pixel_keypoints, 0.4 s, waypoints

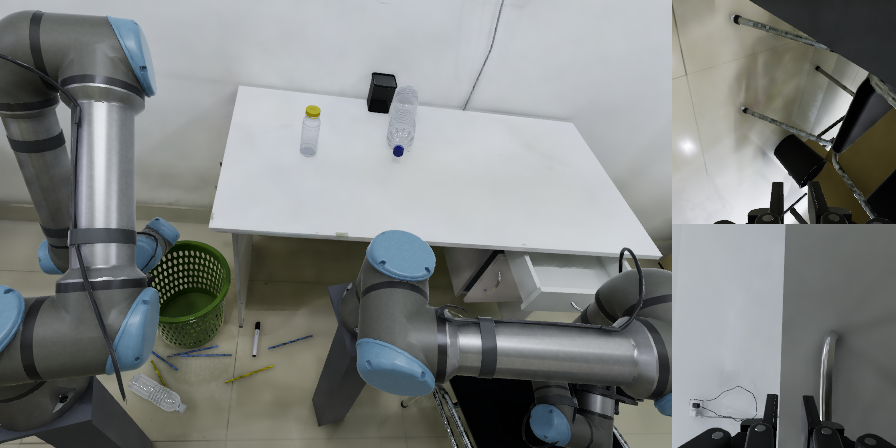R 660 242 996, 29 -91 31, -16 27 95, 18. L -605 248 931, -64 77 -6, 28 16 -94, 19. Camera 1478, 15 -64 -76

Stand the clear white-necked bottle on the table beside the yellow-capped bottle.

R760719500769645504759646496 L276647477228704468236697464
